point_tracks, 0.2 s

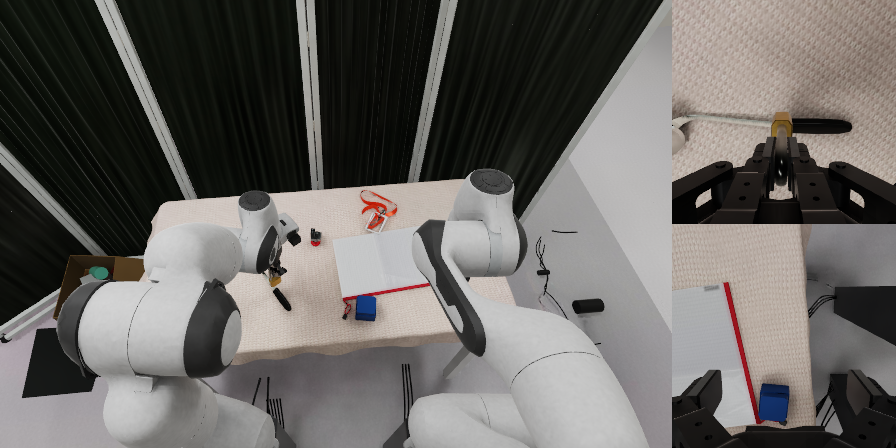R 265 108 943, 2 55 84, 0 84 -55, 85. L -179 132 1151, 0 56 83, 64 64 -43, 8. Camera 1156, 0 -56 -83
0: (461.3, 244.0, 0.843)
1: (445.6, 250.5, 0.972)
2: (452.7, 290.7, 0.914)
10: (267.6, 248.7, 1.052)
11: (276.2, 273.6, 1.145)
12: (270.6, 266.8, 1.157)

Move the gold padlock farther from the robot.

10: (250.4, 249.4, 1.051)
11: (259.3, 273.5, 1.146)
12: (256.8, 267.8, 1.156)
